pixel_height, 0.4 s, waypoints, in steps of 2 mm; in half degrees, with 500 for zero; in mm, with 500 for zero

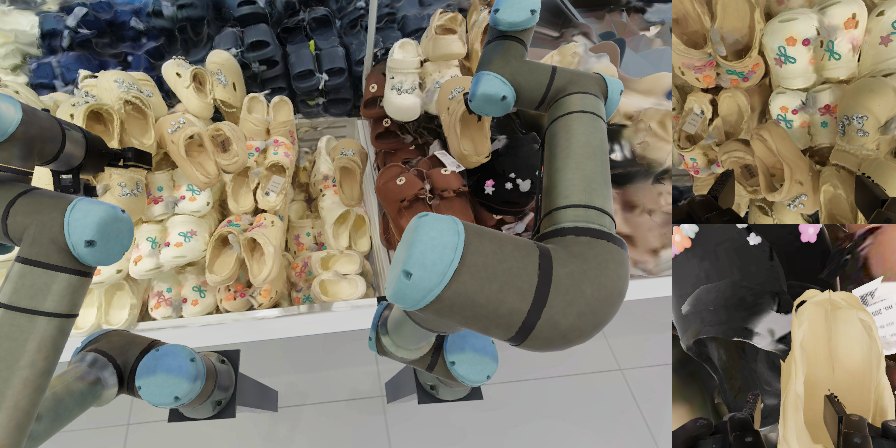R 381 616 667, 27 94 23, -96 27 3, 50. L -425 547 449, -4 87 48, -100 -1 -5, 88. Camera 1891, -1 87 50, 100 1 0

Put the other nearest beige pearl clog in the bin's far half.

R489122621500500500500
